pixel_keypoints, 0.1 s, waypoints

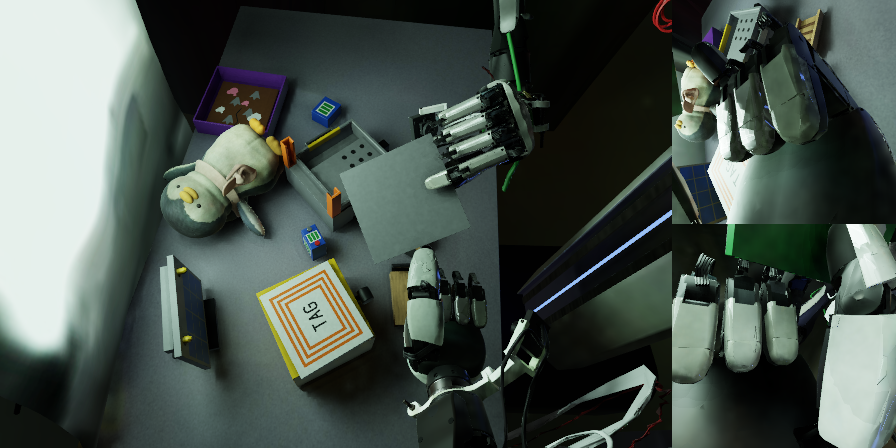R 114 -45 509, -41 91 -6, 7 10 99, 8, tips 42 89 65, 45 56 70, 24 75 5, 38 73 -10, 51 70 -25. L 106 38 511, -53 -84 9, 21 -2 98, 24, tips 35 -94 74, 37 -44 77, 22 -73 12, 37 -72 -1, 51 -71 -14. Camera 678, 0 -46 -89

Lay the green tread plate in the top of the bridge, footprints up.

R617305562592432552597441530t500500500 L633719467574584503584574488t500501500i500499500
